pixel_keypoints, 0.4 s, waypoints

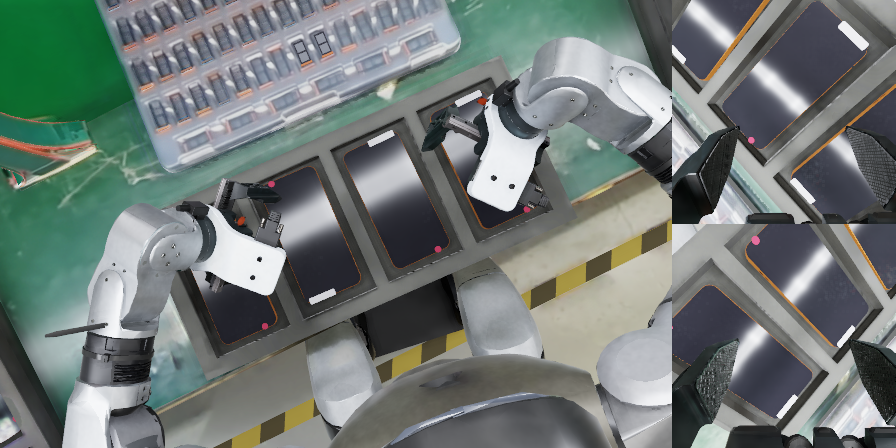R 142 -70 653, -34 31 89, -90 -37 -22, 82. L -82 14 672, 49 -3 87, -35 91 22, 82. Camera 741, -6 -4 -100

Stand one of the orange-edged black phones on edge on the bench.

R636372504646420511560434528 L413501495420554506484469520
